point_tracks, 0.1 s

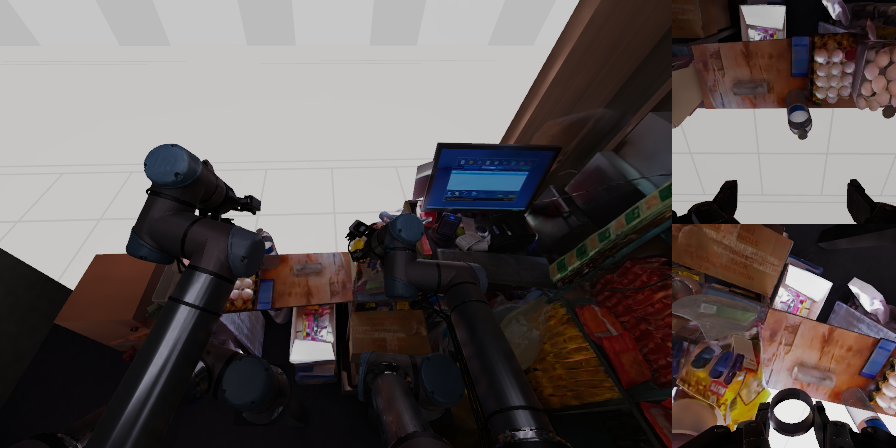R 87 108 886, -26 32 91, -91 23 -34, 38. L -271 -36 733, 0 19 98, -100 2 -1, 87. Camera 1161, 1 -64 -77
0: (376.1, 247.8, 0.777)
1: (369.5, 253.9, 0.896)
2: (354.2, 258.6, 0.877)
10: (219.4, 198.9, 0.615)
11: (218.7, 211.5, 0.733)
12: (257.5, 210.8, 0.733)

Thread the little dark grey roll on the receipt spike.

0: (379.1, 250.2, 0.767)
1: (366.7, 256.6, 0.881)
2: (361.4, 258.2, 0.874)
